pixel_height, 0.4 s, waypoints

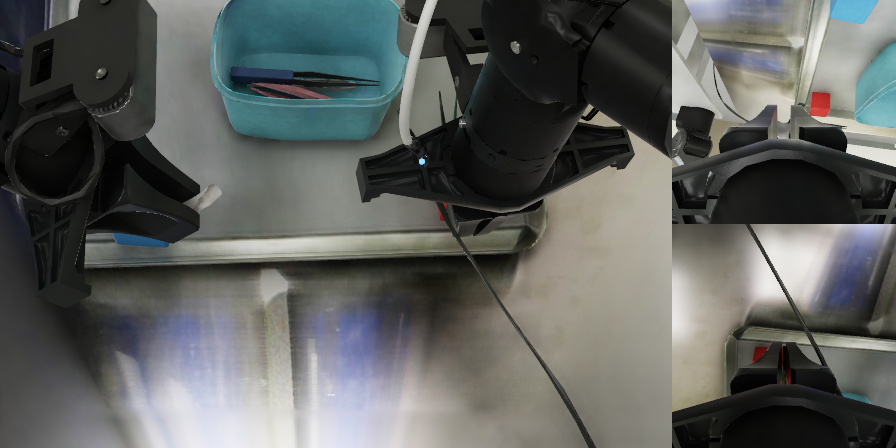R 104 634 280, -7 100 -1, -98 -7 -18, 3. L -82 571 255, 66 75 -5, -7 12 99, 11. Camera 713, 2 92 39, 100 -3 0

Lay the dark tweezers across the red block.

R486211070502500493497 L171206142499500501493
